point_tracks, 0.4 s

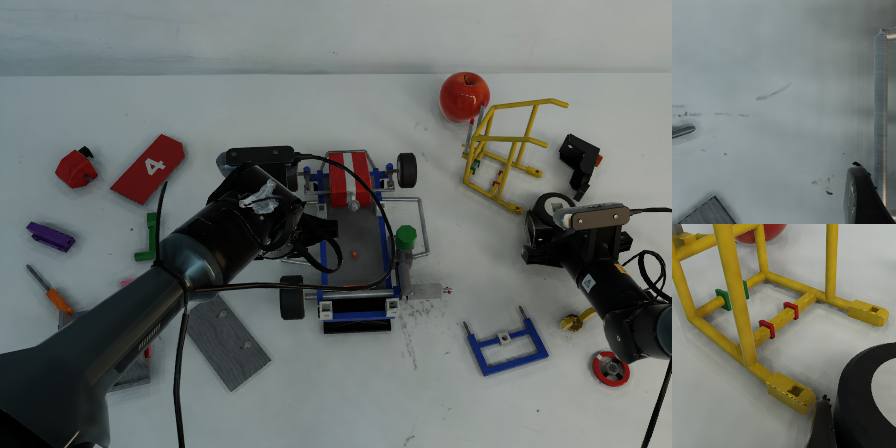R 314 -10 794, -14 -58 80, 99 -13 8, 58. L -72 21 687, -2 17 99, 100 -5 3, 22. Camera 684, 0 -53 -85
0: (596.1, 271.1, 0.697)
1: (527.2, 220.6, 0.791)
2: (578.8, 213.8, 0.797)
10: (269.2, 224.8, 0.568)
11: (295.4, 239.9, 0.687)
12: (261.9, 241.6, 0.686)

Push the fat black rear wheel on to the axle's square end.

0: (608.9, 264.3, 0.653)
1: (543.3, 217.1, 0.752)
2: (568.2, 212.3, 0.756)
10: (269.1, 224.8, 0.568)
11: (295.4, 239.9, 0.687)
12: (261.8, 241.7, 0.686)
